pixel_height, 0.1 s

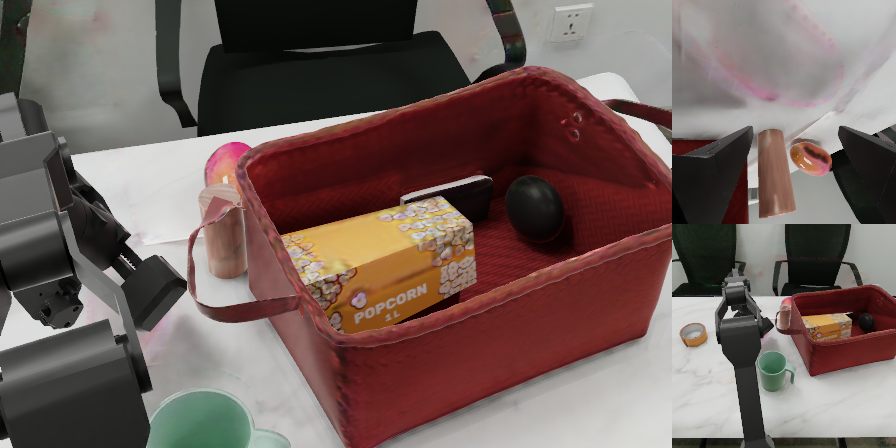R -199 668 616, 29 84 46, -69 -15 71, 78. Camera 720, 0 71 71, 100 0 0

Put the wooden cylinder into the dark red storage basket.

R144263050499501500499
